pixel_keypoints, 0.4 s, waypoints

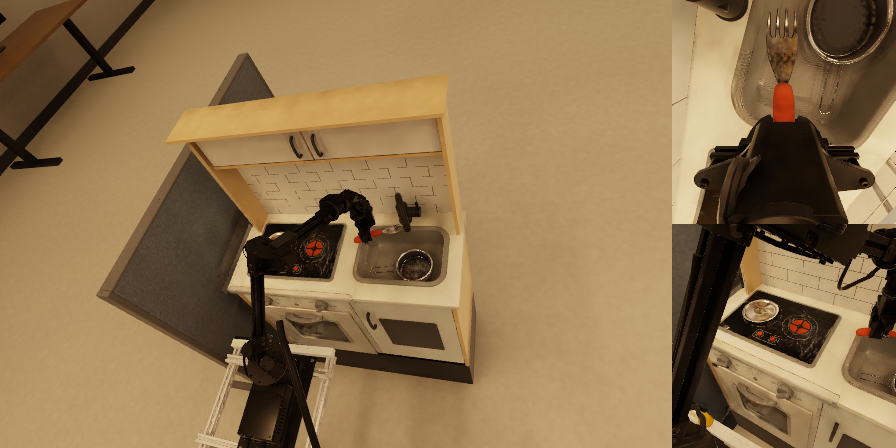R 81 29 1089, 31 57 76, 12 77 -62, 22. Camera 980, -32 -58 -75

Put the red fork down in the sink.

R535495522545529513546537526
